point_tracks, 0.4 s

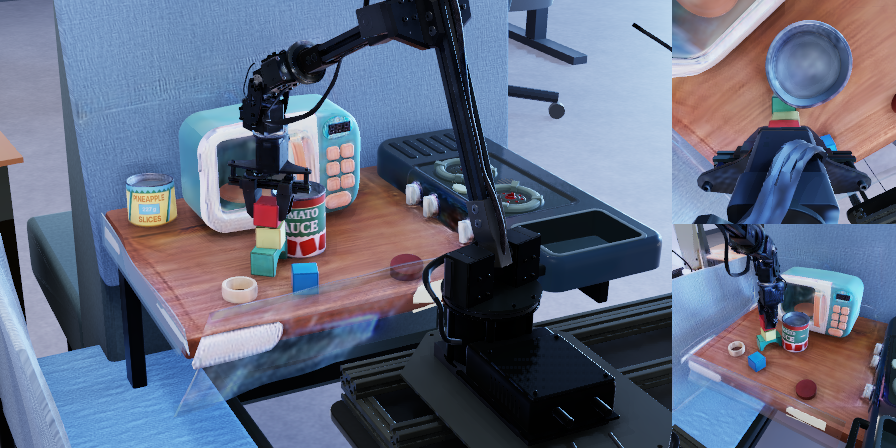R -81 -22 1426, -2 91 42, 97 11 -20, 30. Camera 638, 0 -91 -40
0: (269.0, 112.9, 1.376)
1: (249.5, 204.1, 1.431)
2: (289.2, 208.6, 1.421)

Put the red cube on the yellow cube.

0: (270.3, 114.5, 1.377)
1: (243.8, 204.7, 1.434)
2: (297.7, 210.9, 1.421)
